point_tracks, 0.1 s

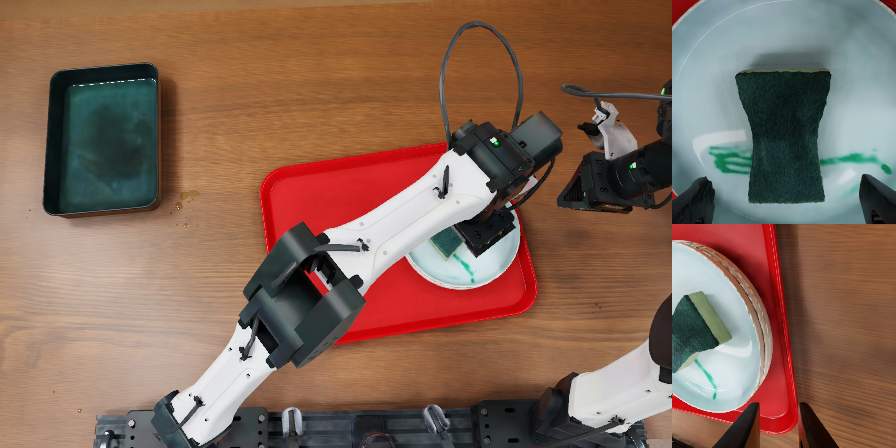R 336 -34 806, -38 26 89, 92 9 37, 20. L 186 -6 827, 11 23 97, 59 77 -25, 70. Camera 888, -1 -30 -95
0: (645.3, 171.1, 0.700)
1: (561.5, 198.7, 0.799)
2: (583.2, 201.7, 0.814)
10: (474.1, 197.0, 0.711)
11: (483.9, 243.6, 0.816)
12: (443.9, 196.4, 0.838)

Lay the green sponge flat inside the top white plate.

0: (645.3, 171.2, 0.700)
1: (561.1, 198.6, 0.799)
2: (583.4, 201.8, 0.814)
10: (457.3, 161.9, 0.683)
11: (475.9, 207.4, 0.790)
12: (429.7, 163.1, 0.810)
